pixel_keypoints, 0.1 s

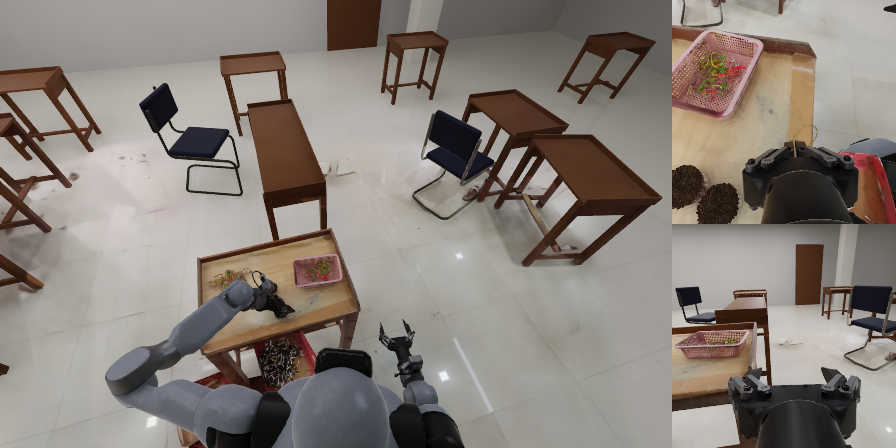R 221 386 1149, -13 -54 83, 99 -8 10, 90. L -181 368 1230, 54 42 73, 43 61 -67, 3. Camera 1427, 1 -66 -75

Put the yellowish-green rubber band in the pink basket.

L442606515462618519461614512
